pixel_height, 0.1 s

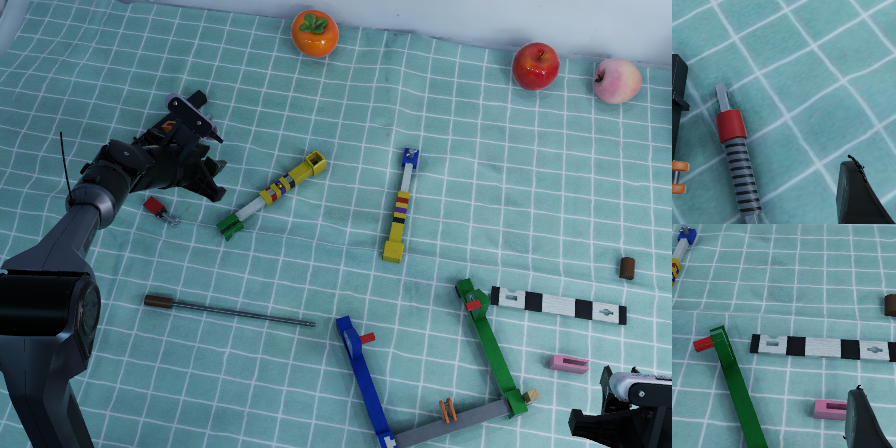R 316 785 168, 6 62 79, 100 1 -9, 24. L -191 949 541, 38 75 54, 75 10 -66, 29. Camera 1022, 0 91 42, 100 0 0

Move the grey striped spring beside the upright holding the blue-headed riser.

R624382237500500500499 L177155058498475492499
